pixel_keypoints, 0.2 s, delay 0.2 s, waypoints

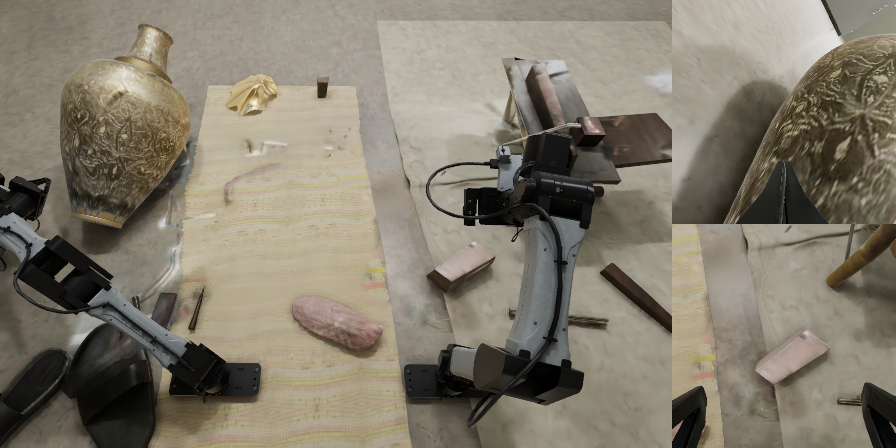R 306 -26 759, 1 4 100, 100 2 -1, 98. L -745 -107 987, 0 -62 79, 55 -65 -52, 0. Camera 950, 0 -51 -86

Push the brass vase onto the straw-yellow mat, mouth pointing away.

R682472500623479500685481500 L189480528221436525219444525
